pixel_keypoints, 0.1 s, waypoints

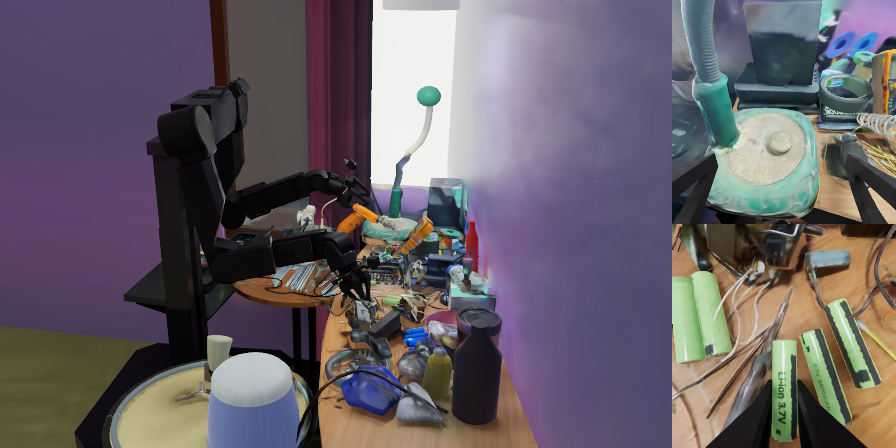R 77 209 1749, 43 90 -5, -63 26 -73, 17. L 99 -85 2164, 93 36 4, -10 36 -93, 99. Camera 810, 0 -94 -34

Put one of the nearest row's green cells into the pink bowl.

R509541495531600491526603498 L495426487525460486529443487
